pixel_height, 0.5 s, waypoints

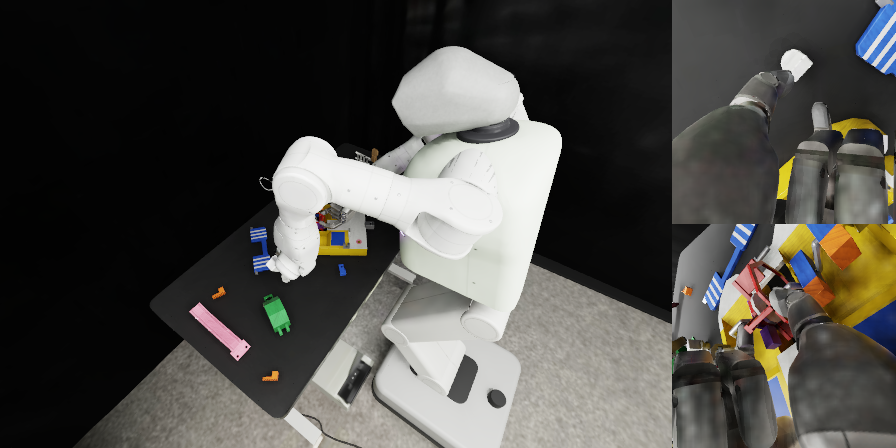R -55 852 813, -97 25 2, 3 3 100, 30, tips -46 -77 197, -45 -117 199, -24 -79 96, -4 -83 91, 16 -88 80. L -163 862 582, -49 87 -2, -2 1 100, 30, tips -45 75 197, -44 114 197, -25 76 100, -5 79 94, 14 83 85. Camera 935, 0 74 67, 100 0 0

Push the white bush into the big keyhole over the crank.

R322217083500500500485t500500500i500500500r500500500l500500500 L290270070500502500501
